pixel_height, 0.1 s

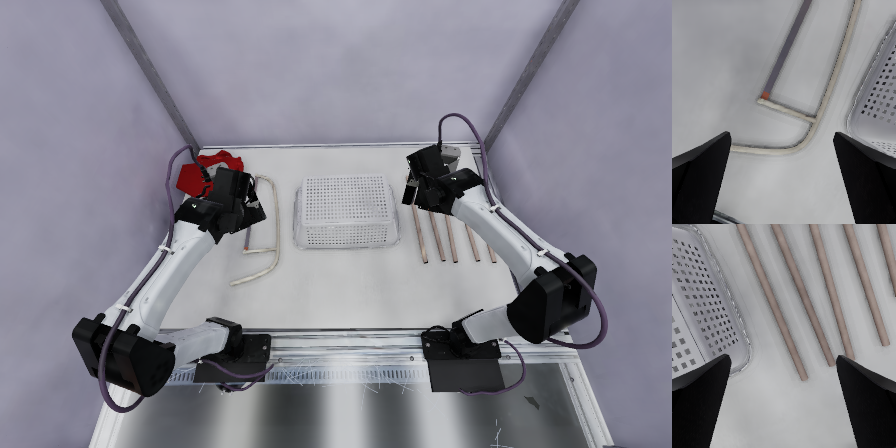R 246 659 458, 30 73 61, 93 -9 -35, 84. L -268 653 401, -29 74 61, 89 -2 45, 84. Camera 860, -1 86 51, 100 2 0

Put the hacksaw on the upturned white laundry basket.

R429202194501497501488 L243222197501505498480
